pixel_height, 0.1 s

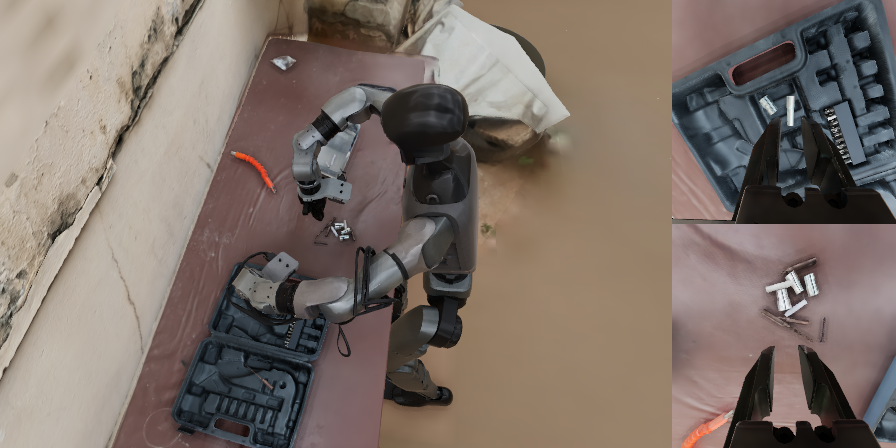R -31 1060 752, 19 98 -1, -14 2 -99, 21. L -122 1064 522, 21 94 27, 78 1 -63, 18. Camera 1119, 1 83 56, 100 -1 0

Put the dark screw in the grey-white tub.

R317220062498497501499 L276298071500500499499
